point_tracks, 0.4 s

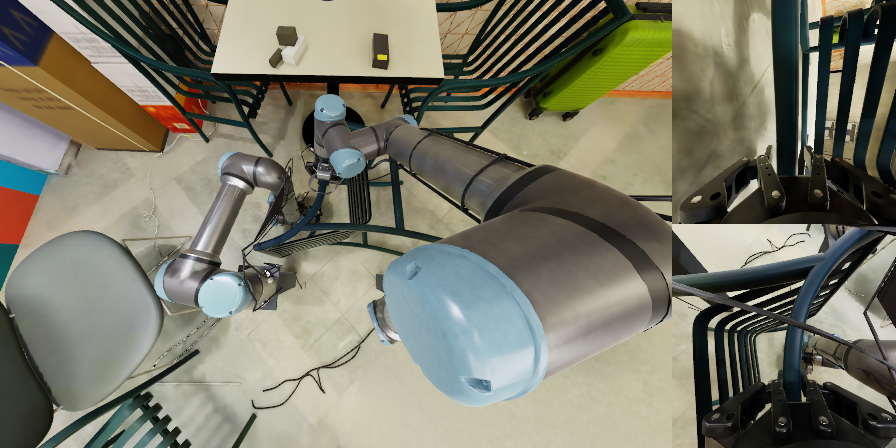R -48 -167 735, -11 36 93, -99 -14 -7, 30. L -105 -57 1203, 88 31 36, 42 -17 -89, 54. Camera 1250, -1 -23 -97
0: (325.8, 160.9, 0.624)
1: (330.2, 182.3, 0.737)
2: (317.5, 180.4, 0.734)
10: (301.9, 208.8, 1.160)
11: (321.7, 213.8, 1.170)
12: (317.7, 216.3, 1.235)

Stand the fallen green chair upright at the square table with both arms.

0: (325.8, 159.5, 0.619)
1: (326.4, 180.5, 0.732)
2: (321.2, 179.6, 0.730)
10: (302.2, 209.0, 1.161)
11: (321.5, 214.3, 1.177)
12: (318.3, 216.3, 1.230)
